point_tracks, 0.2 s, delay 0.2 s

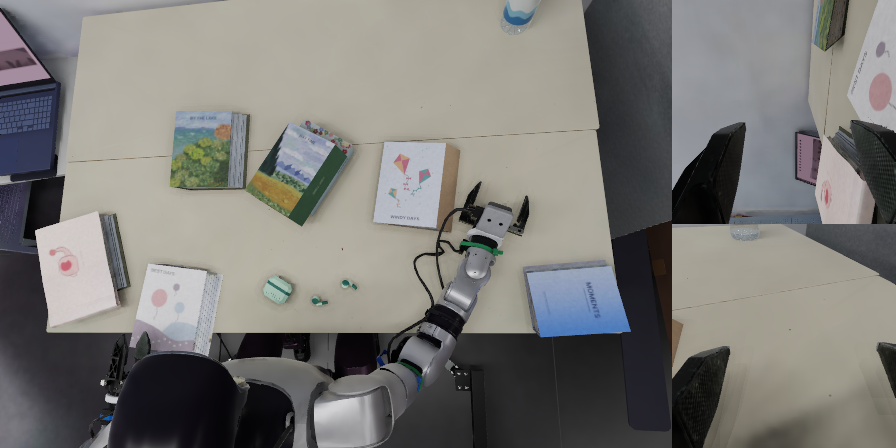R 321 -59 823, 41 -85 32, 90 34 -26, 82. L -381 216 797, 8 -98 17, 14 18 97, 58. Camera 870, -15 -19 -97
0: (482.6, 247.3, 0.785)
1: (475.3, 185.4, 0.837)
2: (527.8, 202.2, 0.810)
10: (123.0, 406.0, 0.776)
11: (145.9, 337.1, 0.835)
12: (120.6, 340.5, 0.758)

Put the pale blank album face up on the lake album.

0: (482.6, 247.3, 0.785)
1: (475.3, 185.4, 0.837)
2: (527.9, 202.3, 0.810)
10: (128.2, 432.1, 0.797)
11: (154.1, 364.7, 0.865)
12: (133.9, 366.9, 0.790)
